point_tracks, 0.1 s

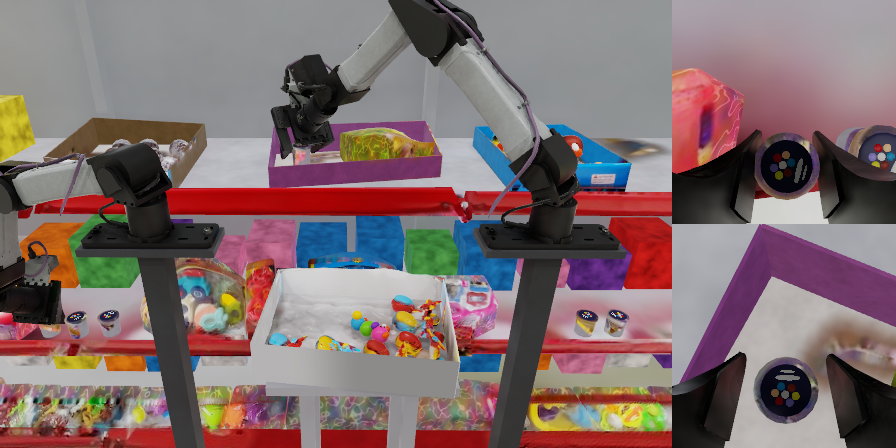R -91 -176 1187, -42 20 89, 86 -23 45, 74. L -683 225 1205, 11 20 97, 99 5 -12, 45. Camera 763, 0 -90 -44
0: (316.8, 131.7, 1.080)
1: (279.5, 153.2, 1.165)
2: (315.1, 146.7, 1.208)
10: (16.2, 316.4, 1.088)
11: (65.2, 318.5, 1.201)
12: (40.1, 316.4, 1.209)

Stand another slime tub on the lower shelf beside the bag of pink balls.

0: (316.8, 131.6, 1.080)
1: (279.4, 153.3, 1.165)
2: (314.9, 146.7, 1.208)
10: (16.1, 316.4, 1.088)
11: (63.0, 318.3, 1.201)
12: (42.2, 316.6, 1.208)
